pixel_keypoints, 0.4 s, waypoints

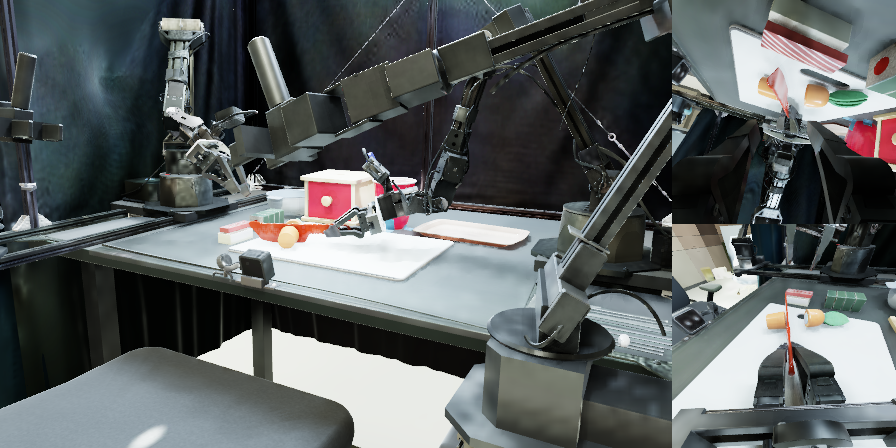R -13 13 1076, -96 25 13, 8 -19 98, 4. L -194 -69 1116, 72 67 -21, 25 4 97, 43. Camera 287, 0 -98 -22

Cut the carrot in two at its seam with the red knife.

R555490468494514472495511467 L355373513398429495379415491
